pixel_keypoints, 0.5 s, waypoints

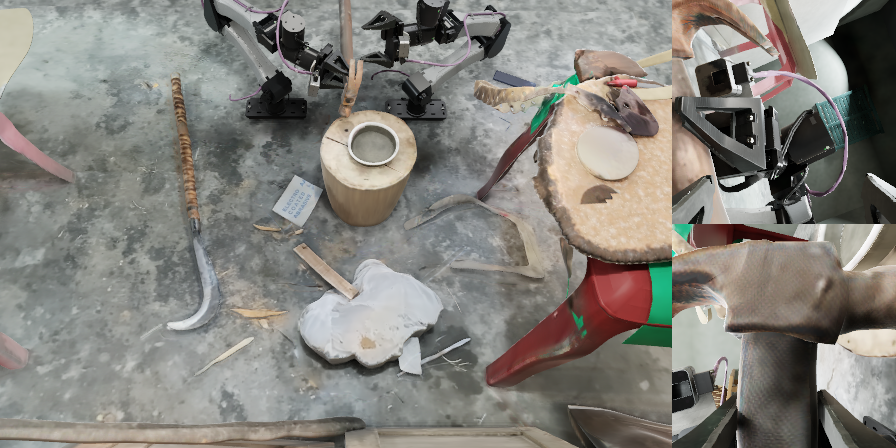R 33 -375 1263, 87 48 -8, -23 55 80, 34. L 76 -459 1237, -90 28 -32, 1 -74 -68, 75. Camera 1297, 1 -45 -89

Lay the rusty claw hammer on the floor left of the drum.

R469232472510244459510255436 L570221500531201498529260502
